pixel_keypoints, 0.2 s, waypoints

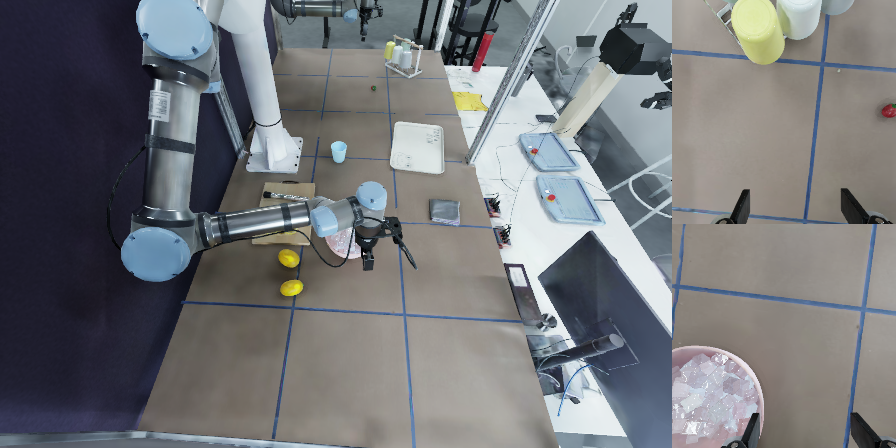R 94 111 962, 1 60 80, 9 80 -59, 88. L 164 -1162 1799, -7 56 83, 3 83 -56, 88. Camera 1019, -1 -57 -82

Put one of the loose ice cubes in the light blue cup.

R511485568510497560512534565
